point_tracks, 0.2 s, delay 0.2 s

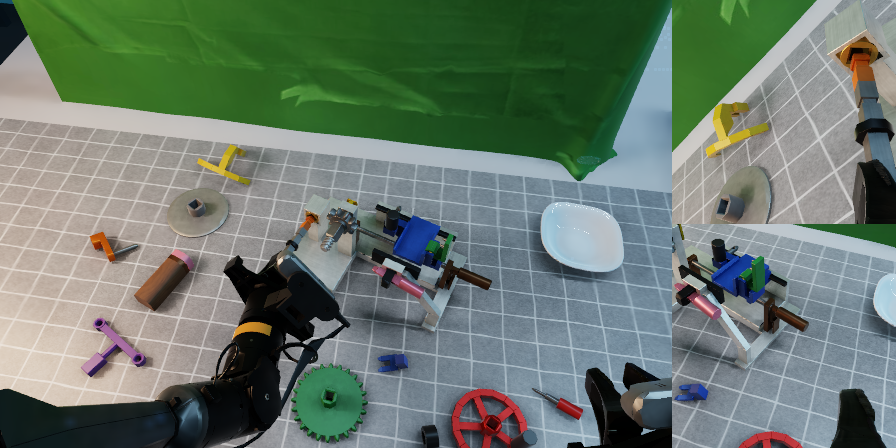R 246 139 419, -3 -40 92, 99 -12 -2, 24. L -74 57 664, 9 -55 83, 63 68 38, 10. Camera 661, 0 -58 -82
0: (723.9, 514.2, 0.309)
1: (592.7, 386.1, 0.420)
2: (643.2, 380.2, 0.419)
10: (263.4, 329.0, 0.564)
11: (289.5, 272.2, 0.670)
12: (275.1, 258.2, 0.658)

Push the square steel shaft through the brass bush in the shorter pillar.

0: (723.9, 514.1, 0.309)
1: (592.6, 386.2, 0.420)
2: (643.3, 380.2, 0.419)
10: (269.6, 320.6, 0.571)
11: (292.0, 263.1, 0.674)
12: (282.4, 253.8, 0.666)
